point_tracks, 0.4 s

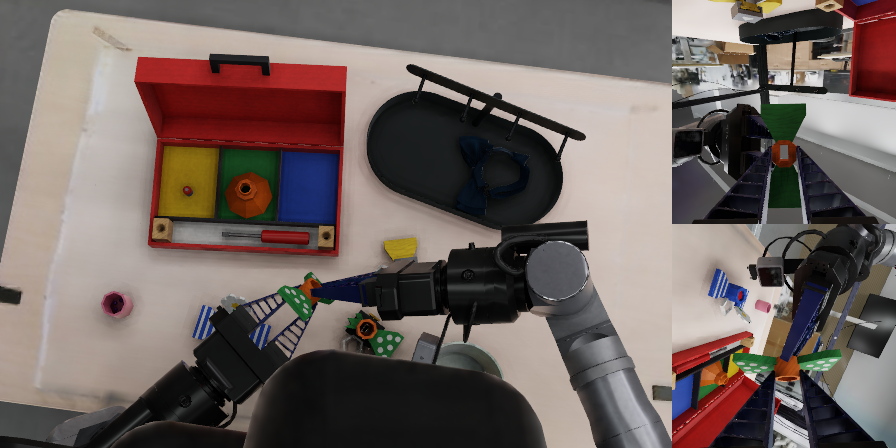R -17 82 1023, -94 13 33, -31 14 -94, 27. L -40 93 1033, 74 -64 21, -67 -73 13, 27. Camera 1222, 0 -18 -98
0: (417.5, 281.0, 0.984)
1: (328.6, 287.2, 1.045)
2: (316.1, 295.4, 1.001)
10: (229.3, 365.3, 1.008)
11: (291.1, 285.5, 1.036)
12: (316.3, 313.5, 1.030)

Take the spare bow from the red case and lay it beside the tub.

0: (416.6, 280.4, 0.984)
1: (324.3, 289.0, 1.033)
2: (318.9, 292.5, 1.014)
10: (229.3, 365.3, 1.008)
11: (287.6, 281.6, 1.037)
12: (319.7, 317.2, 1.029)
